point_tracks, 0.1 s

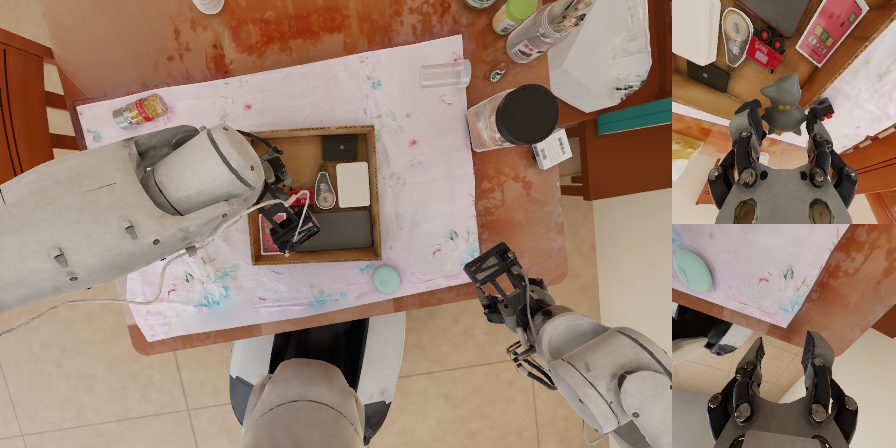R 284 106 610, -10 -27 96, 82 -56 -7, 54. L -126 -72 590, 3 -10 99, -82 57 8, 58. Camera 706, 0 13 -99
0: (538.2, 318.5, 0.495)
1: (476.1, 294.0, 0.613)
2: (511.1, 271.6, 0.608)
10: (242.6, 180.5, 0.470)
11: (245.5, 195.7, 0.593)
12: (281.6, 169.6, 0.587)

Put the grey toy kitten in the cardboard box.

0: (538.1, 318.5, 0.495)
1: (476.1, 294.0, 0.613)
2: (510.9, 271.7, 0.608)
10: (255.9, 167.5, 0.467)
11: (263.5, 177.4, 0.587)
12: (283.1, 167.8, 0.585)
